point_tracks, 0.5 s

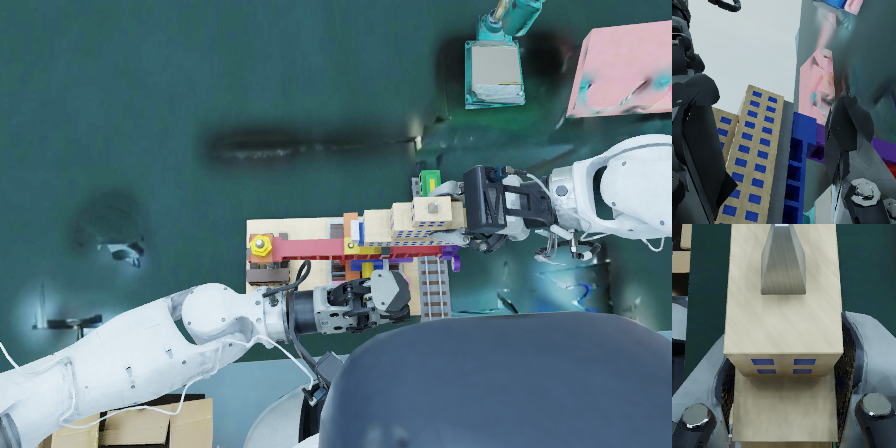R 128 -7 751, -87 13 47, -2 -97 24, 39. L 86 103 764, 99 -11 -7, 12 59 80, 43. Camera 1050, 0 -26 -97
0: (531.4, 204.9, 0.695)
1: (436.7, 241.2, 0.744)
2: (433.9, 196.6, 0.758)
10: (311.1, 311.8, 0.772)
11: (402.5, 313.8, 0.789)
12: (401.1, 290.9, 0.739)

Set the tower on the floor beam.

0: (525.1, 205.8, 0.694)
1: (429.9, 227.3, 0.748)
2: (428.9, 212.2, 0.753)
10: (311.0, 311.8, 0.772)
11: (402.4, 313.8, 0.789)
12: (401.0, 290.8, 0.739)
